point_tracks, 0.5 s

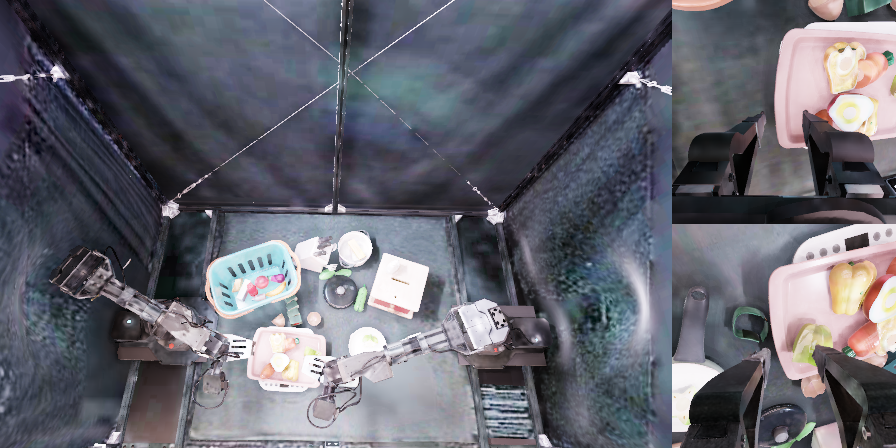R -36 401 1064, -28 37 89, -93 -33 -16, 32. L -262 356 1080, 22 43 87, 97 -3 -23, 32. Camera 1245, 3 -44 -90
0: (334.9, 366.5, 0.957)
1: (331.6, 370.5, 1.068)
2: (314.2, 365.5, 1.060)
10: (223.3, 343.2, 0.976)
11: (251.9, 350.4, 1.075)
12: (235.0, 349.6, 1.086)

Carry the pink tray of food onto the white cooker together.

0: (335.7, 367.1, 0.948)
1: (332.2, 371.6, 1.058)
2: (314.3, 366.5, 1.049)
10: (222.9, 344.3, 0.967)
11: (252.2, 352.2, 1.065)
12: (235.0, 351.0, 1.078)
